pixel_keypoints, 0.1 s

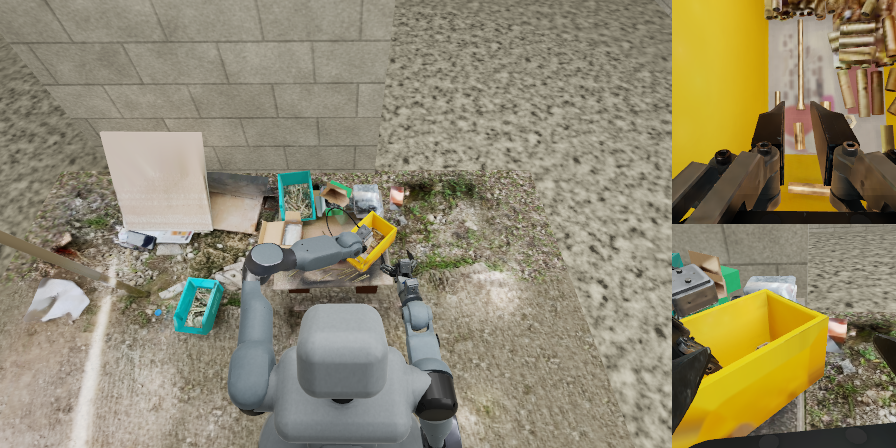R 232 110 1392, -14 -67 73, 99 -14 6, 101. L 111 87 1558, 21 3 98, 72 67 -18, 16. Camera 1416, -1 -54 -84

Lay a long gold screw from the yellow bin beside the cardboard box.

L521529504529532504523524504
